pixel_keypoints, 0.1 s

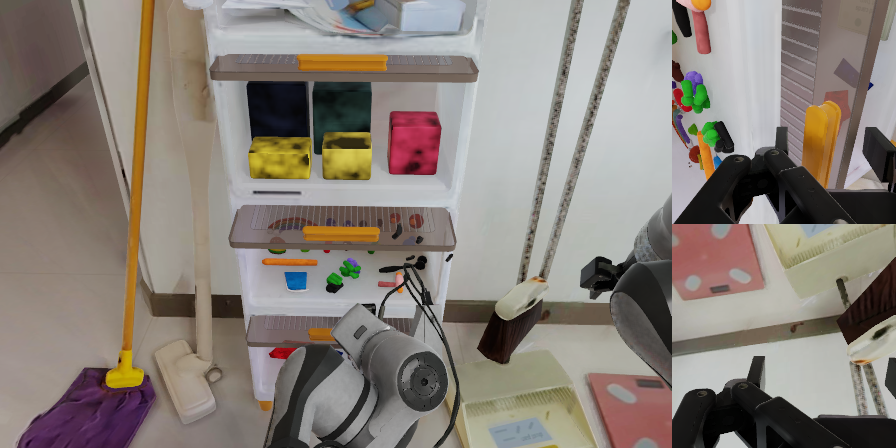R 427 111 795, 14 44 88, -96 -15 23, 89. L 34 209 985, -21 6 98, -1 100 -6, 61. Camera 947, 0 -83 -56

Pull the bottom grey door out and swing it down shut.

R819567500830622499747602501 L536688498518702499518639498
